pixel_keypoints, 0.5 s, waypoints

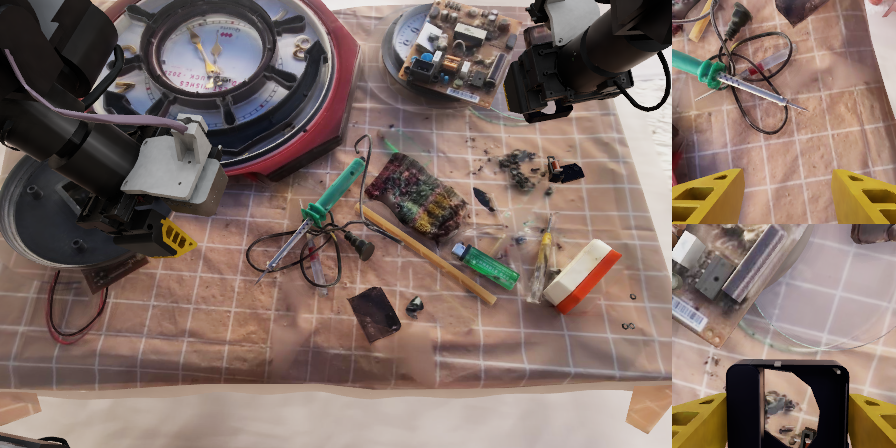R 259 -164 589, -3 4 100, 98 -20 4, 56. L -142 -5 472, 53 47 71, -23 88 -42, 44. Camera 556, -2 -43 -90

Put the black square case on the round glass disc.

R786198620703272594750255599 L252387500348532502369454498
